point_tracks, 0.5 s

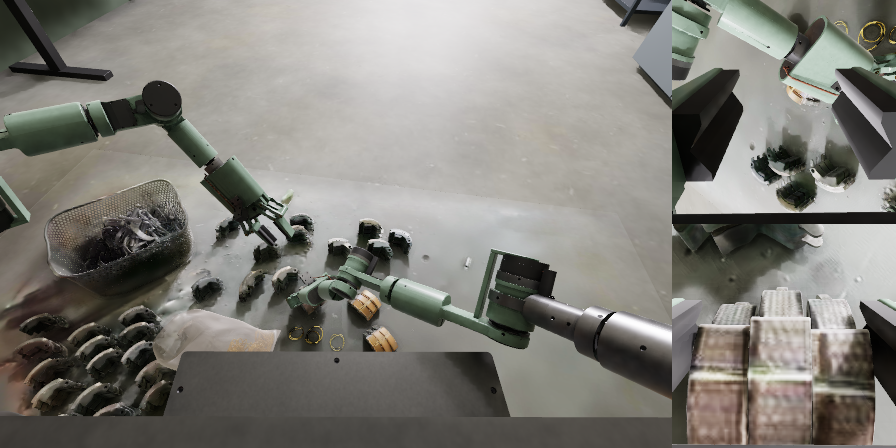R -96 203 984, -34 19 92, 79 -48 39, 68. L -127 27 719, 59 71 39, -78 36 52, 44. Base. Camera 928, 0 -64 -77
0: (315.9, 290.1, 0.874)
1: (292.7, 298.2, 0.967)
2: (316.3, 282.3, 1.002)
10: (242.1, 196.2, 0.673)
11: (269.9, 240.7, 0.736)
12: (289.5, 231.0, 0.702)
base: (0.000, 0.000, 0.000)

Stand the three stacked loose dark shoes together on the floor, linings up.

0: (316.2, 291.5, 0.879)
1: (295.0, 298.2, 0.975)
2: (314.8, 284.6, 1.004)
10: (242.1, 196.1, 0.673)
11: (269.7, 240.7, 0.736)
12: (289.8, 230.7, 0.702)
